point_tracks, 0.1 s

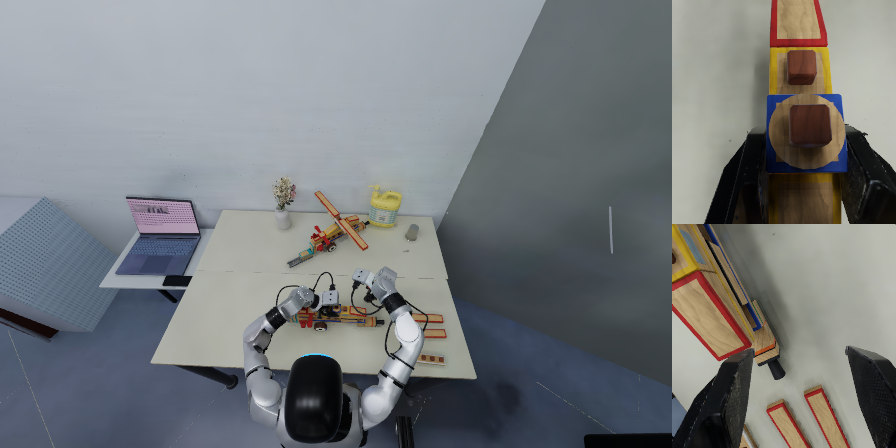R 124 260 946, -21 54 82, 46 -68 57, 51. L 3 326 952, 72 47 51, -5 76 -65, 31. Camera 1066, -1 -65 -76
0: (380.6, 282.6, 0.848)
1: (365.5, 301.9, 0.926)
2: (372.8, 285.9, 0.966)
10: (312.3, 300.5, 0.891)
11: (336.5, 317.6, 0.935)
12: (337.1, 304.1, 0.969)

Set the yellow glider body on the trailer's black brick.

0: (380.7, 282.5, 0.848)
1: (365.4, 301.9, 0.925)
2: (372.8, 285.8, 0.966)
10: (311.5, 302.8, 0.904)
11: (334.7, 316.3, 0.959)
12: (334.9, 311.2, 0.973)
